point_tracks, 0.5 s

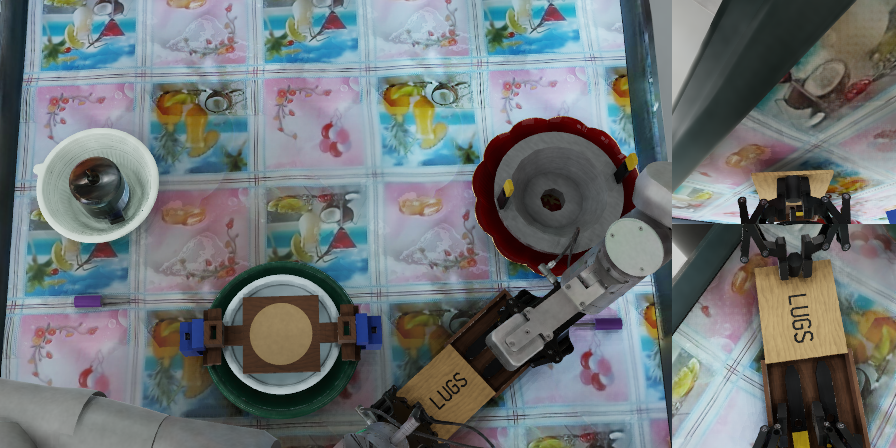R 210 144 1074, -39 54 75, -60 -77 24, 23. L 94 221 1038, 35 -3 94, -67 -71 22, 14. Camera 1089, 0 -30 -95
0: (573.8, 297.8, 0.985)
1: (526.0, 361.4, 1.069)
2: (502.2, 332.0, 1.079)
10: (387.4, 446.0, 0.925)
11: (408.6, 407.0, 1.042)
12: (429.1, 429.7, 1.034)

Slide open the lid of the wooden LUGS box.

0: (572.9, 299.4, 0.988)
1: (518.9, 354.8, 1.075)
2: (508.0, 341.3, 1.080)
10: (387.3, 445.6, 0.925)
11: (412.6, 411.5, 1.040)
12: (424.7, 424.8, 1.036)
